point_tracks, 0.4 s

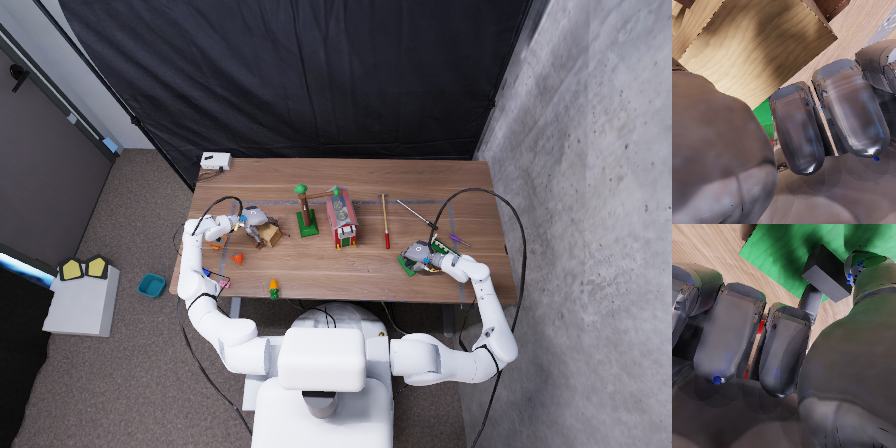R 309 169 1509, -2 41 91, 46 81 -36, 24, tips -56 -145 233, -53 -177 233, -28 -145 135, -6 -146 132, 13 -153 122. L -309 35 1551, 4 46 89, 48 -79 39, 88, tips -82 118 218, -86 222 217, -37 152 123, -16 154 121, 3 162 113. Camera 1455, -2 -46 -89
0: (414.4, 254.1, 1.400)
1: (405.4, 259.1, 1.517)
2: (410.9, 267.8, 1.502)
3: (-0.056, -0.145, 0.233)
4: (-0.053, -0.177, 0.233)
5: (-0.028, -0.145, 0.135)
6: (-0.006, -0.146, 0.132)
7: (0.013, -0.153, 0.122)
10: (259.6, 219.0, 1.445)
11: (272.7, 222.3, 1.572)
12: (259.1, 241.8, 1.530)
13: (-0.082, 0.118, 0.218)
14: (-0.086, 0.222, 0.217)
15: (-0.037, 0.152, 0.123)
16: (-0.016, 0.154, 0.121)
17: (0.003, 0.162, 0.113)

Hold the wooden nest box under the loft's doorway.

0: (416.2, 253.1, 1.392)
1: (406.7, 257.9, 1.510)
2: (412.7, 267.4, 1.493)
3: (-0.056, -0.146, 0.233)
4: (-0.053, -0.176, 0.233)
10: (258.2, 217.9, 1.437)
11: (271.6, 221.3, 1.565)
12: (257.5, 241.1, 1.522)
13: (-0.082, 0.119, 0.218)
